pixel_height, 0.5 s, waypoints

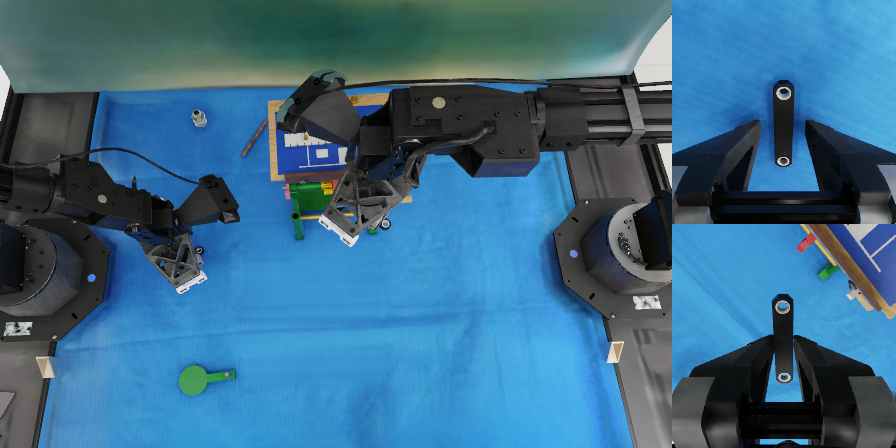R 38 540 232, -10 99 7, 62 1 79, 14. L -257 758 232, -1 100 1, 53 2 -85, 32. Camera 771, 0 93 36, 100 0 0

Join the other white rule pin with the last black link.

R357147260499541500487 L183257013500500500501
